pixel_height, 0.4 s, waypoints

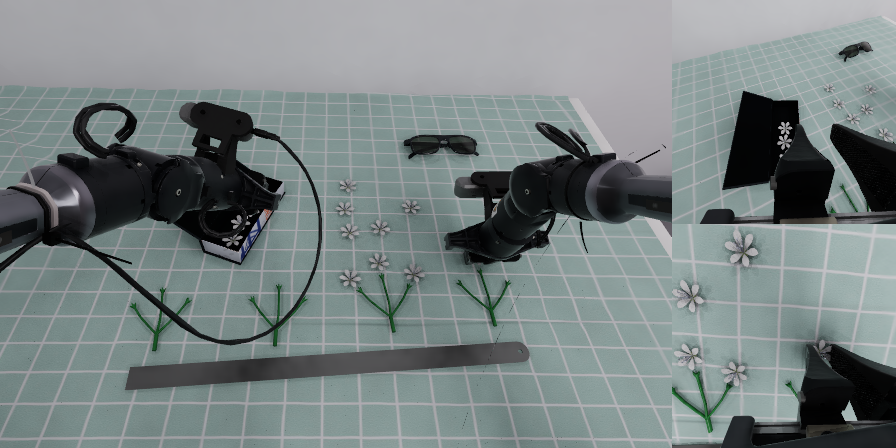R 245 530 367, -2 96 26, 100 0 5, 22. L -109 419 402, 24 69 68, 94 1 -34, 36. Camera 542, 3 78 63, 100 -4 0

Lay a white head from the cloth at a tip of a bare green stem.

R480250029503499501514 L248186124500500500501
